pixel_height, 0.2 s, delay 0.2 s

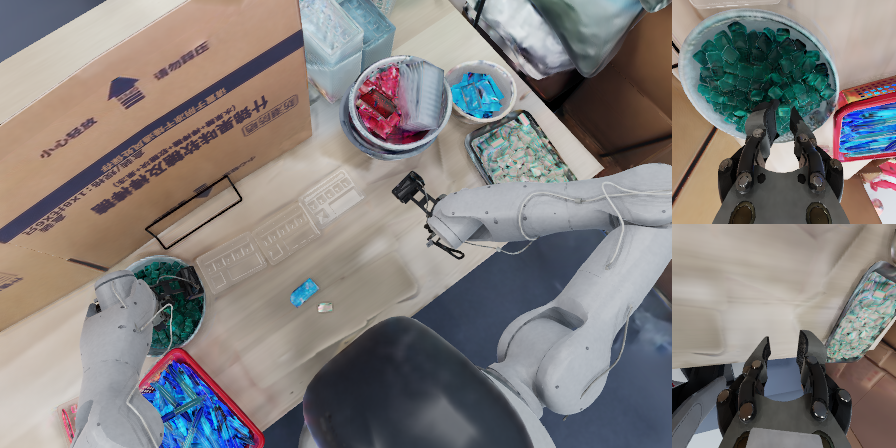R 242 1178 332, 2 95 31, 69 -24 68, 37. L -399 1216 102, 0 100 0, 45 0 -89, 14. Camera 1306, 0 97 25, 100 0 0

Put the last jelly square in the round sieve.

R417230117491479495499 L165314080500501500515
